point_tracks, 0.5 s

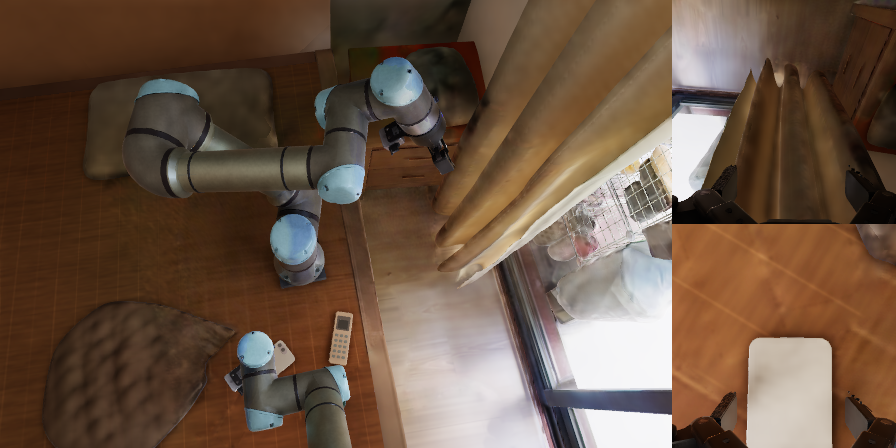R -204 401 1206, -11 43 89, -63 -72 27, 88. L 238 -164 974, 47 22 85, -22 -91 36, 88. Camera 1284, 0 -36 -93
0: (259.9, 363.4, 1.099)
1: (273.4, 386.2, 1.191)
2: (250.5, 354.2, 1.221)
10: (427.5, 128.3, 0.871)
11: (436.0, 130.1, 0.993)
12: (451.0, 171.2, 0.955)

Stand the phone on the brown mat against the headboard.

0: (260.2, 363.8, 1.104)
1: (273.6, 386.5, 1.197)
2: (250.8, 354.6, 1.226)
